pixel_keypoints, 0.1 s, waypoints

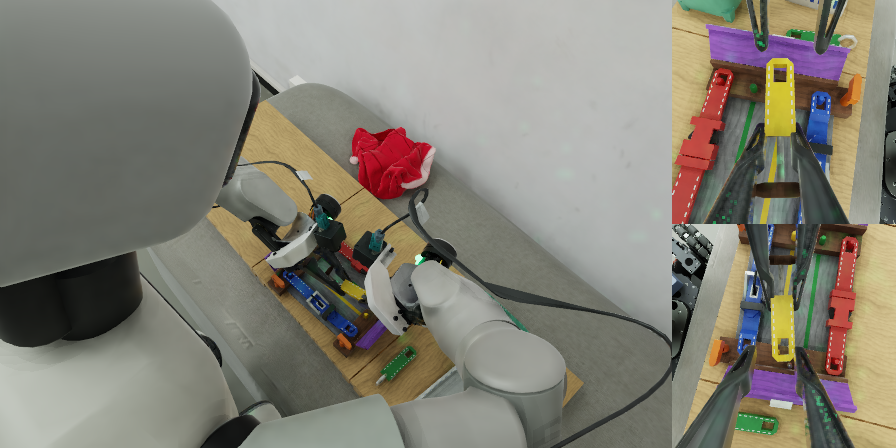R 45 95 680, -51 12 85, 59 -68 44, 27. L 9 87 722, 66 70 26, -54 69 -49, 17. Camera 755, 0 -55 -84

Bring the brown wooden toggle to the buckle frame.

R590602500522623498543582501 L453506497503601503511586491
